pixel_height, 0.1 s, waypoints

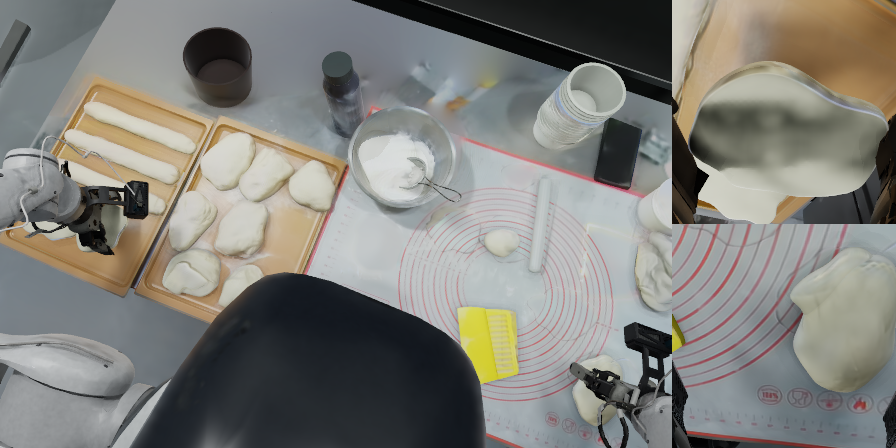R 491 926 -56, 3 94 33, 94 9 -32, 118. L -463 954 236, 5 100 -1, 12 -2 -99, 101. Camera 1024, 0 97 24, 100 0 0

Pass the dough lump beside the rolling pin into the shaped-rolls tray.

R616388085500498490501 L108234031502502506460
